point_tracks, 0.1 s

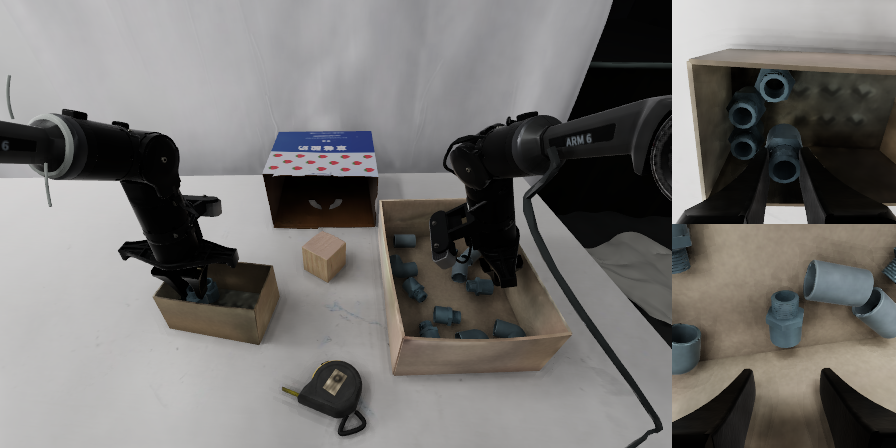R 262 69 558, 37 68 63, 10 -70 70, 44. L -218 97 524, 2 79 62, 99 6 -10, 19. Camera 482, -1 -77 -63
0: (491.2, 214.6, 0.482)
1: (502.1, 282.8, 0.535)
2: (493.2, 251.5, 0.580)
10: (168.2, 225.7, 0.450)
11: (205.4, 288.4, 0.523)
12: (181.0, 286.4, 0.526)

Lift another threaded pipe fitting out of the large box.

0: (488.3, 233.4, 0.505)
1: (497.8, 296.0, 0.561)
2: (489.6, 265.2, 0.604)
10: (177.1, 243.5, 0.470)
11: (205.9, 301.1, 0.543)
12: (193.9, 299.9, 0.546)
